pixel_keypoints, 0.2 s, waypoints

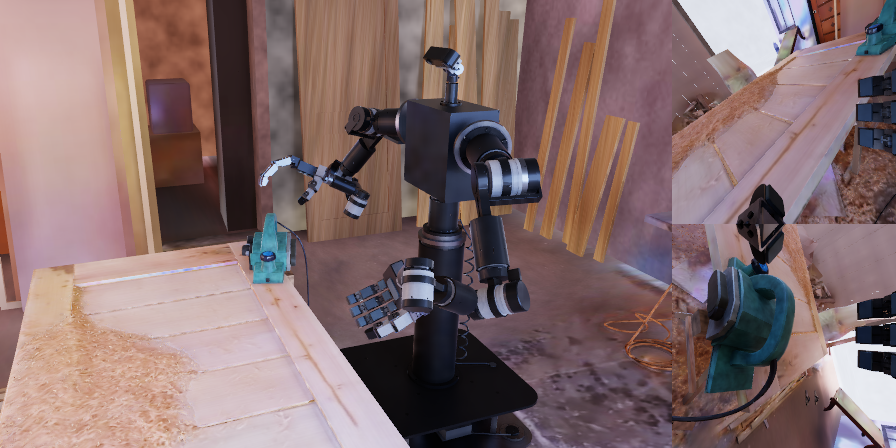R -167 -103 2134, -37 92 -13, 89 31 -34, 114, tips -112 -40 144, -161 -173 131, -136 -195 131, -109 -214 123. L 72 250 1513, -86 47 -18, -35 -29 89, 114, tips -112 41 144, -161 174 130, -136 196 130, -109 215 122. Camera 1689, 0 -94 -34

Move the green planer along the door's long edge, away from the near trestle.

R462414496435452496468468498t500500500i500500500m500500500r500500500 L568612500t500500500i500500500m500500500r500500500
